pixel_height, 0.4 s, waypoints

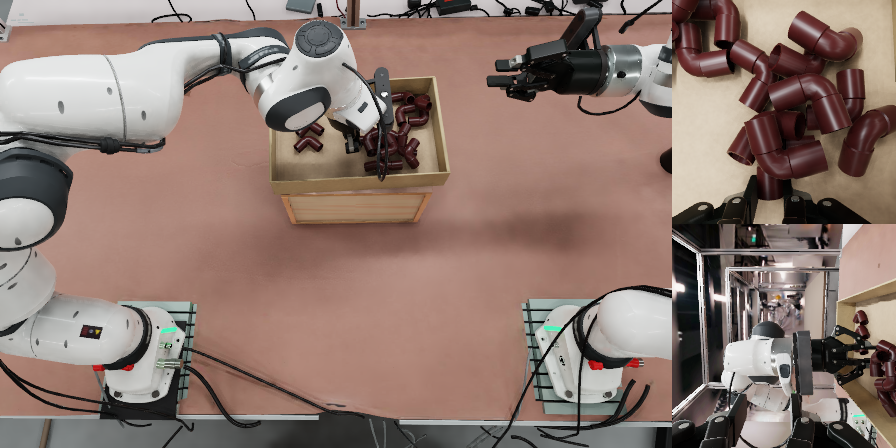R 276 604 483, -100 -1 -1, -1 100 0, 40. L 27 813 475, 19 98 9, 8 7 -99, 24. Camera 1047, -2 95 32, 100 2 0

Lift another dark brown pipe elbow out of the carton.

R498074443500501500501 L353139236499500500477
